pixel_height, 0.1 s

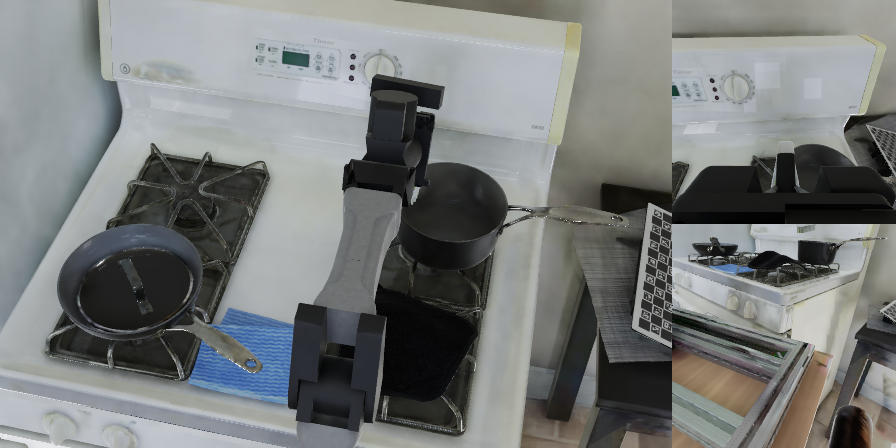R 103 936 1005, 28 42 86, 95 -1 -30, 14. Camera 1141, 0 73 69, 100 0 0

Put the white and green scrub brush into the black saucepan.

R440154220506500499486
